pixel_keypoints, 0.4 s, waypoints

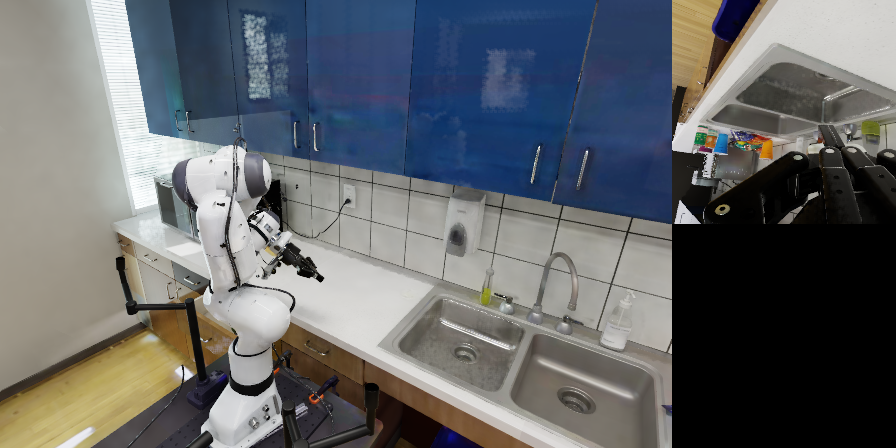R -56 194 1315, 78 62 6, 13 -26 96, 0. Camera 1080, 0 -93 -37

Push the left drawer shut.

R419584531447608536448605536
